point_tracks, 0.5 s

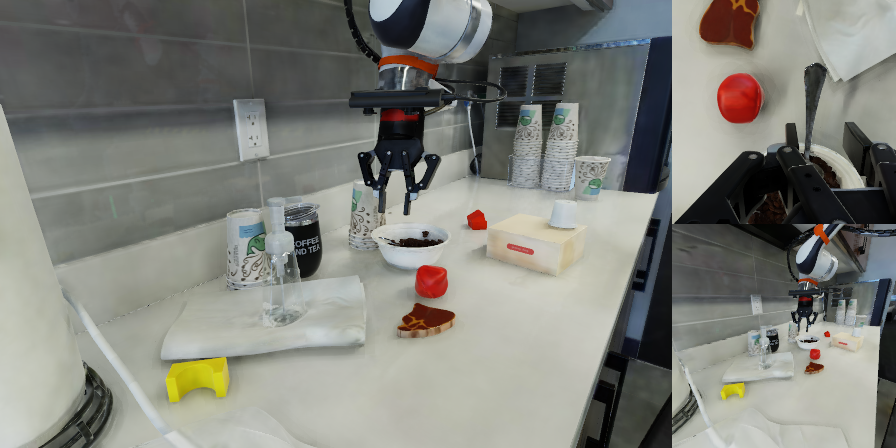R 99 -28 650, -7 99 9, -92 -10 38, 40. Camera 314, -4 -95 -31
0: (400.4, 135.5, 0.639)
1: (412.2, 209.1, 0.638)
2: (377.5, 206.2, 0.661)

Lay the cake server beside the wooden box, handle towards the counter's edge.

0: (396.8, 138.5, 0.642)
1: (409.0, 211.6, 0.641)
2: (374.7, 208.9, 0.664)
